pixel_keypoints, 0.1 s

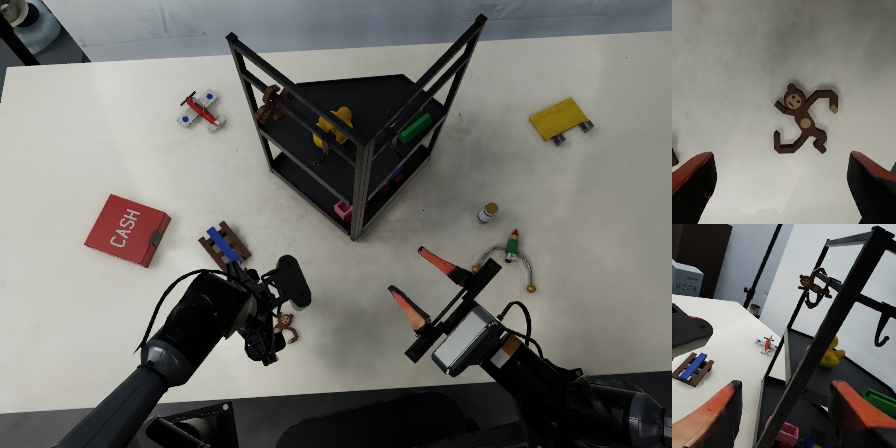R 99 66 628, -71 -64 30, 63 -76 -14, 58. L -120 148 779, 8 27 96, 41 87 -28, 84. Camera 874, -1 -31 -95

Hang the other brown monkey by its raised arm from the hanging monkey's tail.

R647671500555609500595539499 L413632514440692509417601512
